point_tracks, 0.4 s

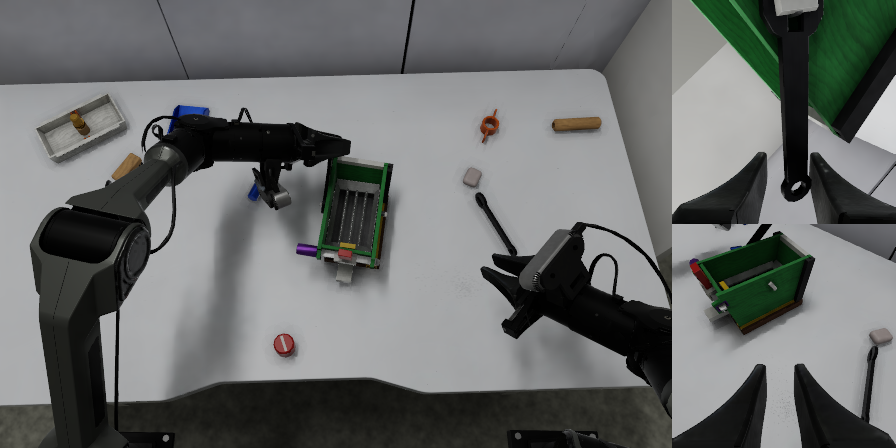R 217 60 735, -62 -32 72, 68 -67 29, 18. L 2 -121 836, 93 -3 37, -36 -31 88, 30. Camera 853, -1 -40 -92
0: (579.6, 306.1, 0.649)
1: (487.8, 278.2, 0.730)
2: (504.6, 258.6, 0.741)
10: (260.8, 143.8, 0.792)
11: (331.4, 142.7, 0.858)
12: (343.2, 148.7, 0.814)

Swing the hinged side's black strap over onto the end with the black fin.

10: (260.0, 144.2, 0.822)
11: (328.7, 147.5, 0.888)
12: (339.9, 143.3, 0.841)
